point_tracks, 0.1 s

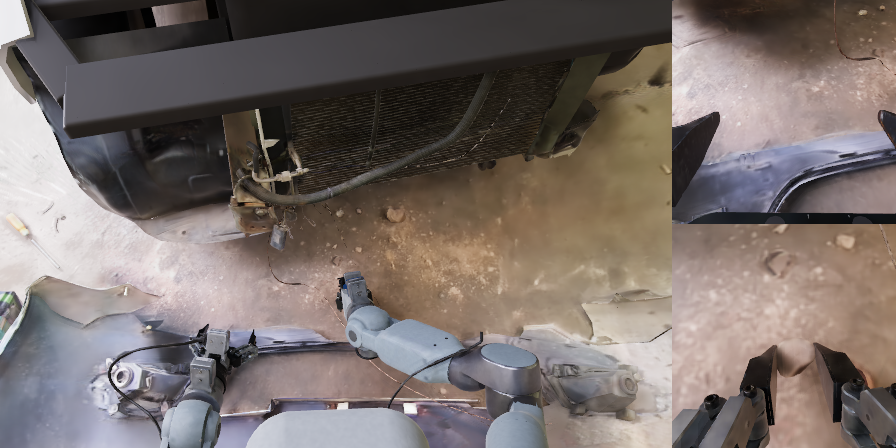R 32 173 1534, -13 -18 97, 98 -20 10, 27. L -235 232 1281, 7 -45 89, 99 12 -2, 101. Camera 1472, 0 -47 -88
0: (355.2, 302.5, 1.417)
1: (339.4, 290.3, 1.532)
2: (356.3, 286.7, 1.536)
10: (217.6, 362.8, 1.174)
11: (258.2, 330.5, 1.280)
12: (204.7, 324.0, 1.283)

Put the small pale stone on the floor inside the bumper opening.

0: (355.7, 308.6, 1.367)
1: (343.8, 294.2, 1.483)
2: (351.2, 292.6, 1.485)
